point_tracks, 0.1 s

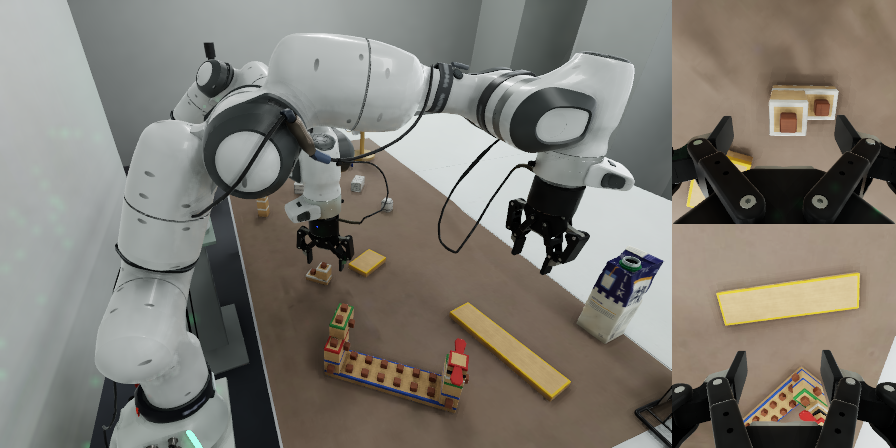R 362 67 670, -1 85 53, 40 49 -78, 62. L -27 111 955, 2 85 53, -92 -19 33, 88. Camera 647, 0 -85 -53
0: (551.6, 203.3, 0.607)
1: (513.5, 248.2, 0.702)
2: (549.8, 273.1, 0.638)
10: (324.1, 227.7, 0.892)
11: (307.5, 261.4, 0.973)
12: (344.7, 270.5, 0.937)

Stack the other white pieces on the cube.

0: (502.7, 191.8, 0.652)
1: (471.7, 235.9, 0.745)
2: (504.8, 257.0, 0.685)
10: (319.9, 203.0, 0.907)
11: (301.7, 240.1, 0.979)
12: (340.7, 244.4, 0.961)
